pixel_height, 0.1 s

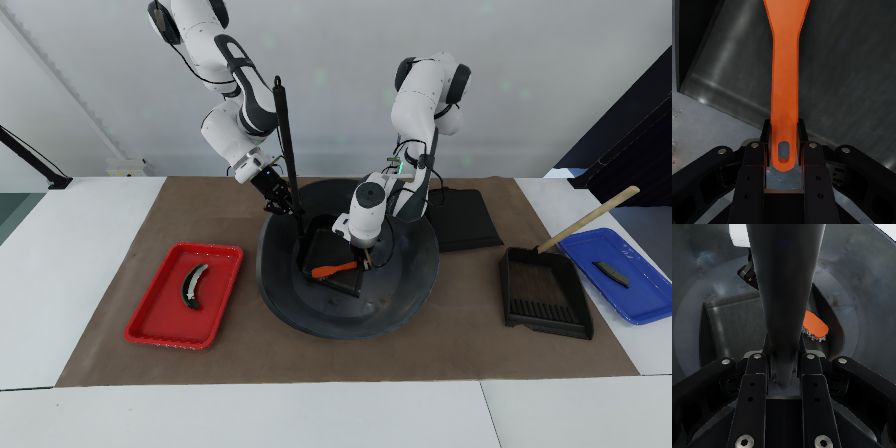R -98 593 465, 66 65 -38, -49 0 -87, 21. L 98 763 384, 2 100 -1, -25 1 97, 24. Camera 803, 2 81 58, 100 -3 0

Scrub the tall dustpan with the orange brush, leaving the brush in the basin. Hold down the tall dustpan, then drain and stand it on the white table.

R298214208500500500479 L358263038502529501476
